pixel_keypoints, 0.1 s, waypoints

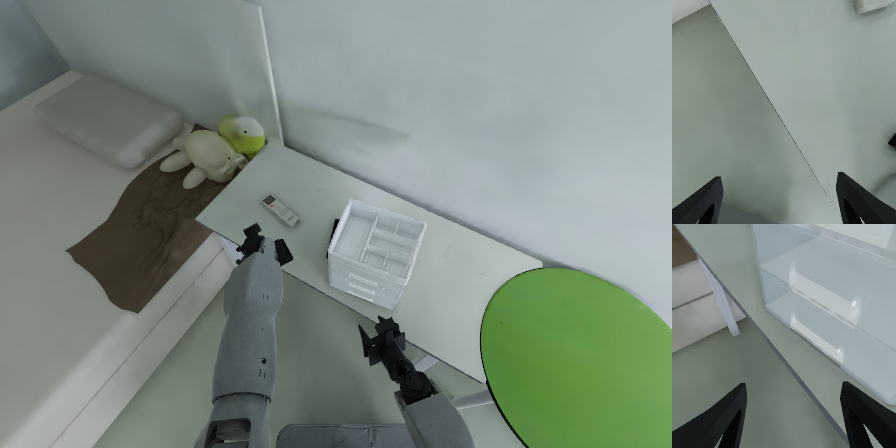R 94 272 898, -39 -47 79, 91 -32 26, 57. L -183 111 968, -1 21 98, 86 -49 12, 72. Base. Camera 998, 1 -53 -85

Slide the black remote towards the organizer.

R559701500524657502546642499 L427539517450536516421563511 B500500500
